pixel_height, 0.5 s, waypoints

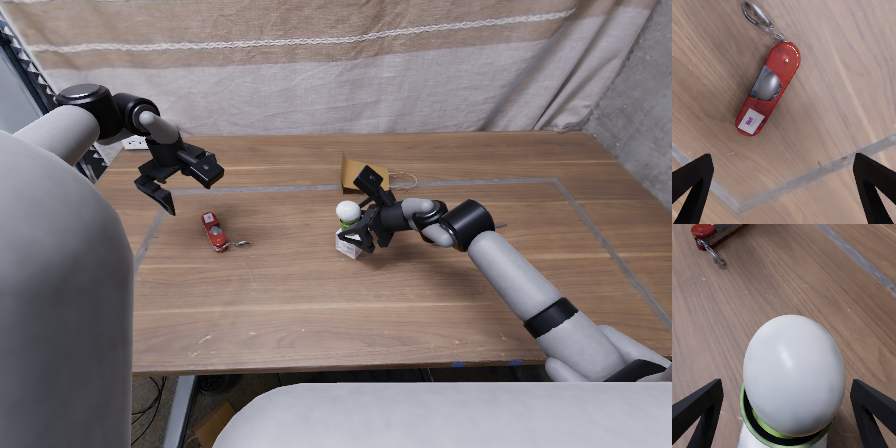R 32 496 480, -76 54 36, 42 0 91, 79. L -295 442 501, 3 100 -3, -50 -1 -87, 89. Base. Camera 571, 0 72 69, 100 0 0

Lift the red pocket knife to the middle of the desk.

R390210157502486511484 L197197118517526514475 B500500500
